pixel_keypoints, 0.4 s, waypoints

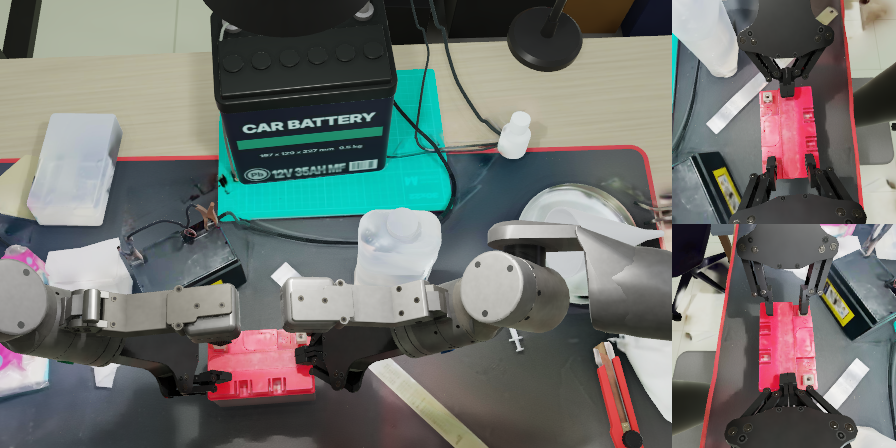R -34 138 729, -71 32 63, -8 -92 38, 0. L -119 137 718, 57 30 76, 7 91 -41, 32. Camera 823, 0 -38 -92

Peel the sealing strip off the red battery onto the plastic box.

R559662516474713515473685515 L292672509385736509384669506
